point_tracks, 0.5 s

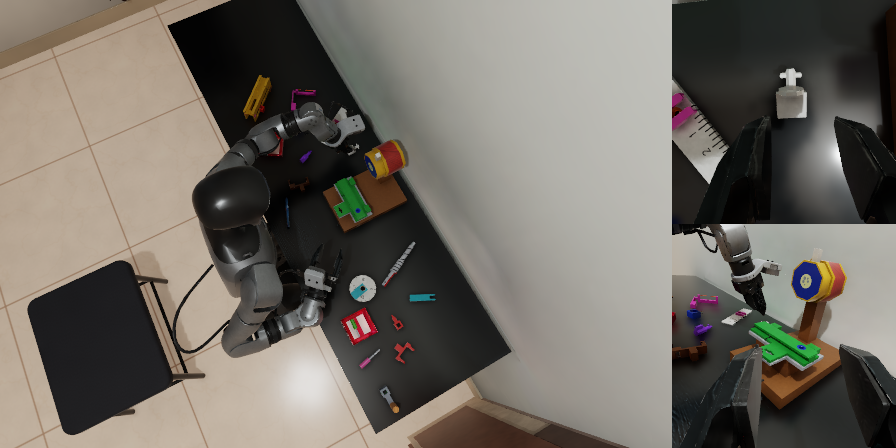R -13 69 1126, 30 -93 21, 93 25 -26, 46. L 35 -242 1312, 42 9 90, 37 89 -26, 38. Camera 1257, 0 -28 -96
0: (316.6, 294.4, 1.101)
1: (319.2, 247.0, 1.134)
2: (342.7, 253.6, 1.117)
10: (330.3, 133.8, 1.204)
11: (350.9, 152.9, 1.305)
12: (343.8, 136.9, 1.320)

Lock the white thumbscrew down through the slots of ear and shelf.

0: (316.7, 294.4, 1.101)
1: (319.0, 246.9, 1.134)
2: (343.0, 253.7, 1.117)
10: (330.5, 134.5, 1.211)
11: (350.8, 152.7, 1.313)
12: (343.2, 136.9, 1.328)
